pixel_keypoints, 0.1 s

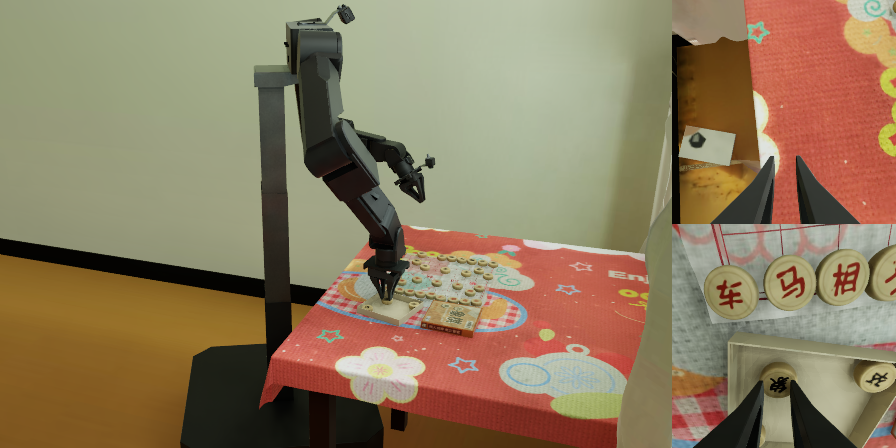R 128 181 1756, 2 93 36, 89 14 -43, 19. L 273 -82 2226, 50 86 5, -44 30 -84, 16. Base. Camera 797, 0 -94 -34

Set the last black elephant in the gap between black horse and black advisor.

R549540500541603500555608500 L566414500582464500586460500 B500500500
